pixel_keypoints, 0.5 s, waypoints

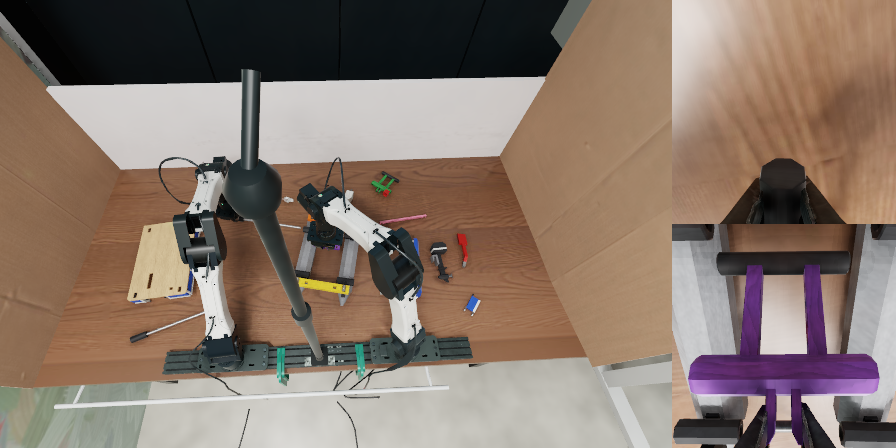R -32 70 989, -3 52 85, 99 15 -6, 16. L -354 -22 1111, -1 51 86, 17 -85 50, 18. Camera 1010, 0 -52 -86

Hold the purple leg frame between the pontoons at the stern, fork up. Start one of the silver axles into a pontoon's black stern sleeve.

R492490535489521529496523530 L391462499401488495400495503
